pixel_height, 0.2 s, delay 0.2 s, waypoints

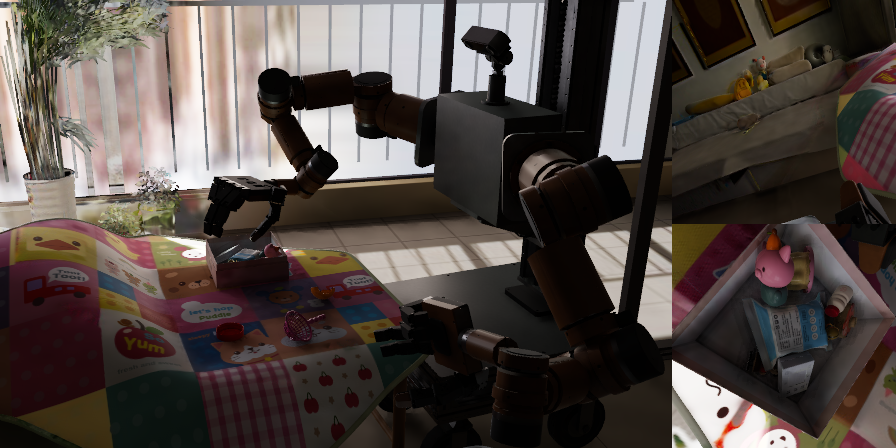R -262 708 1859, -12 93 -35, 95 21 23, 93, tips -93 -64 157, -135 -162 152, -110 -181 150, -37 -90 42, -19 -109 34. L 103 743 1212, -85 40 -33, -47 -31 83, 151, tips -95 46 167, -184 208 114, -159 232 111, -37 91 42, -19 109 34. Camera 843, 0 34 94, 100 0 0

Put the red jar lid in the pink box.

R239234137500500500539t500510506i471471483m470469482r500500500l500500501 Lt501500500i501499501m500500500r500500499l500500500
